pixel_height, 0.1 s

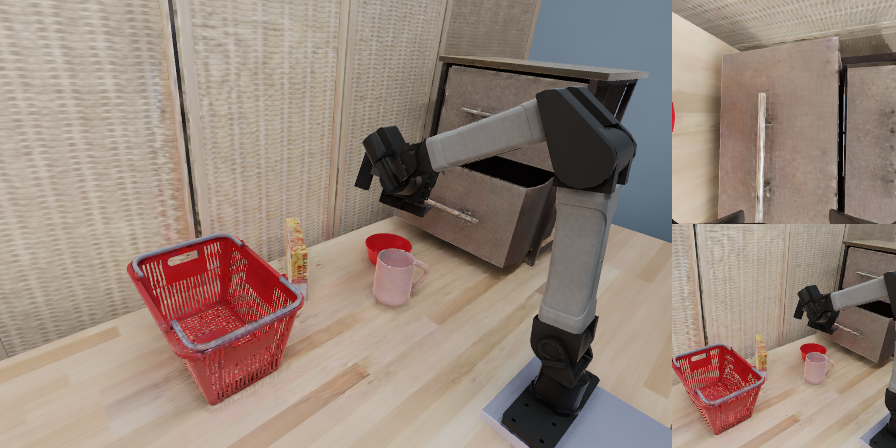R 240 298 788, 43 35 83, 26 -93 26, 74. Camera 513, 3 45 89, 100 -6 0

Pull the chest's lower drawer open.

R437189217502503499500
